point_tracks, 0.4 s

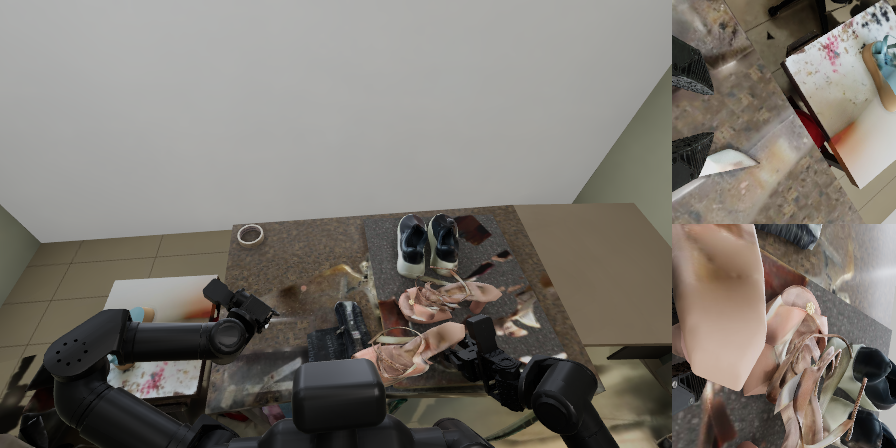R 303 320 929, -20 -2 98, 95 -26 19, 34. L -274 317 992, -32 48 82, 49 -66 58, 37. Camera 1009, -1 -66 -75
0: (472.8, 358.7, 0.812)
1: (437.9, 344.1, 0.924)
2: (455.3, 337.7, 0.935)
10: (246.4, 322.2, 0.894)
11: (248.4, 324.3, 1.009)
12: (235.8, 340.7, 0.976)

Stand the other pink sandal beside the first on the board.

0: (511.8, 358.8, 0.816)
1: (481.7, 340.0, 0.934)
2: (488.6, 338.7, 0.936)
10: (246.4, 322.2, 0.894)
11: (248.5, 324.1, 1.009)
12: (235.7, 340.8, 0.975)
